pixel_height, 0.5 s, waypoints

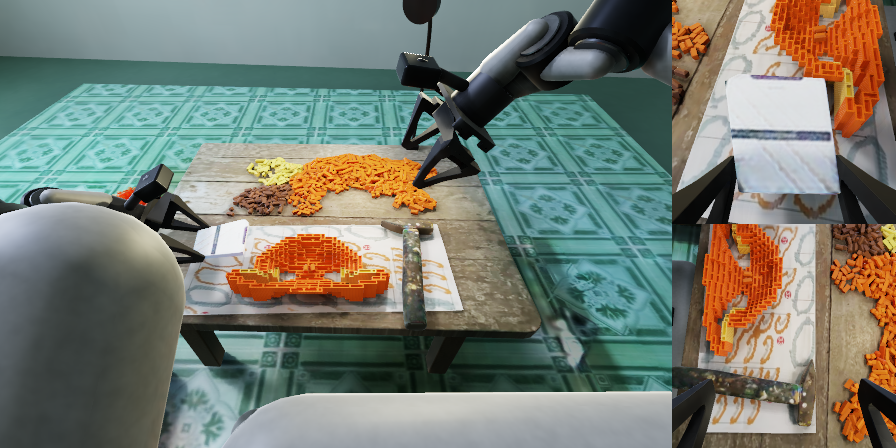R 109 273 392, -59 81 0, -2 -2 100, 89. L -226 401 356, 82 57 9, 11 0 -99, 61. Base. Camera 459, -1 71 70, 100 1 0

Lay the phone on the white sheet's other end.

R415161185500500500501 L204252034500501500479 B500500500
